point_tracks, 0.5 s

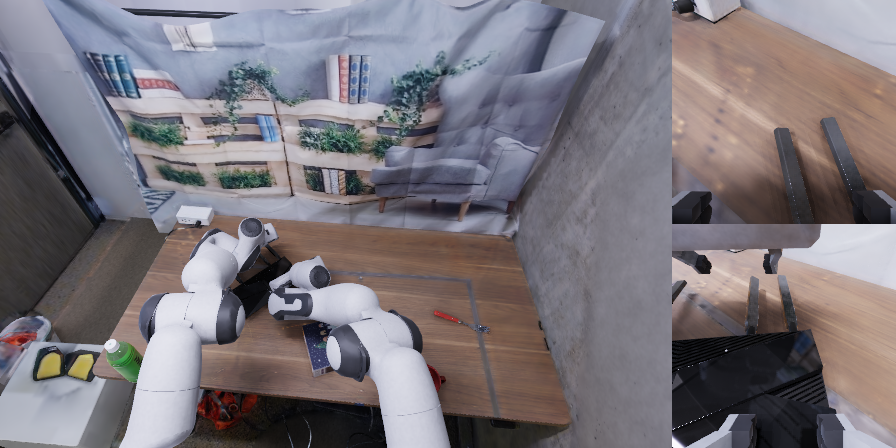R -168 185 1322, -42 8 90, 81 -42 42, 35. L -325 92 1381, -20 29 94, 87 -38 31, 78. Camera 1144, 1 -69 -73
0: (302.0, 274.8, 1.213)
1: (284.9, 276.9, 1.310)
2: (297.5, 269.9, 1.333)
10: (252.4, 239.9, 1.269)
11: (264.7, 242.5, 1.396)
12: (241.0, 252.4, 1.366)

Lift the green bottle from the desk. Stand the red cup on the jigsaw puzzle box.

0: (307.0, 272.1, 1.164)
1: (290.1, 275.5, 1.263)
2: (303.6, 268.9, 1.285)
10: (231.3, 243.2, 1.230)
11: (250.1, 248.5, 1.352)
12: (227.0, 262.0, 1.325)
